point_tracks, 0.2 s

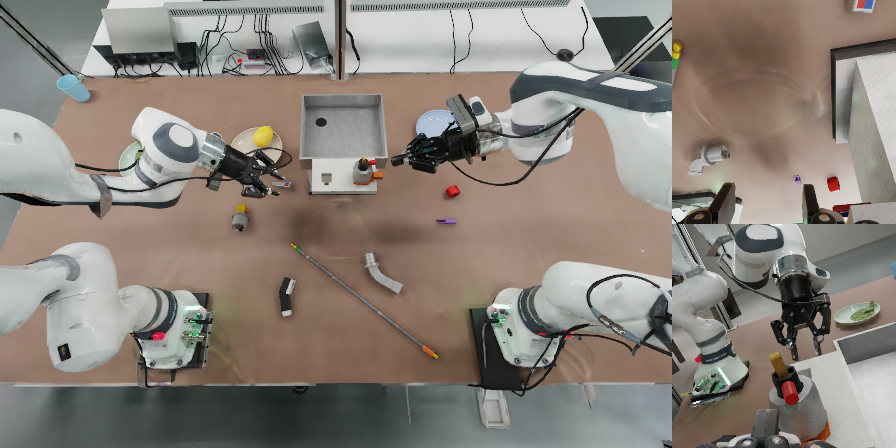R 151 -155 694, -94 23 25, -3 -79 61, 0. L -168 -115 819, 73 33 60, 17 -94 30, 44. Camera 937, -1 -35 -94
0: (447.8, 146.3, 0.665)
1: (397.8, 163.5, 0.688)
2: (396.5, 158.2, 0.700)
10: (239.4, 166.0, 0.747)
11: (280.7, 174.7, 0.829)
12: (275.6, 194.6, 0.809)

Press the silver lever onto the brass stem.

0: (448.8, 151.3, 0.672)
1: (399.3, 167.8, 0.691)
2: (397.8, 162.4, 0.704)
10: (239.2, 163.8, 0.778)
11: (276.2, 174.0, 0.870)
12: (271.1, 192.6, 0.850)
